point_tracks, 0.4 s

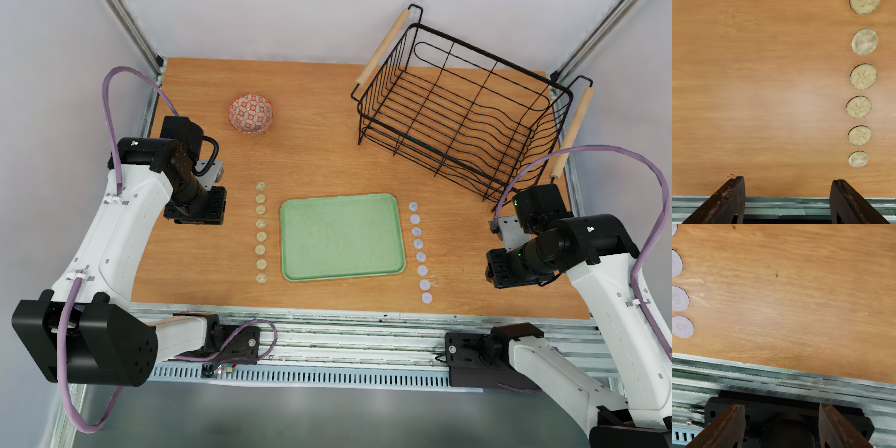R 321 100 685, -2 33 94, 99 -10 6, 36. L -255 -11 707, -1 32 95, 100 4 0, 40. Camera 823, 1 -31 -95
0: (532.3, 260.2, 0.572)
1: (485.0, 276.1, 0.684)
2: (512.3, 272.9, 0.687)
10: (187.5, 194.7, 0.594)
11: (225.2, 218.9, 0.707)
12: (195.9, 217.8, 0.707)

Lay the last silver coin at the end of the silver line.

done
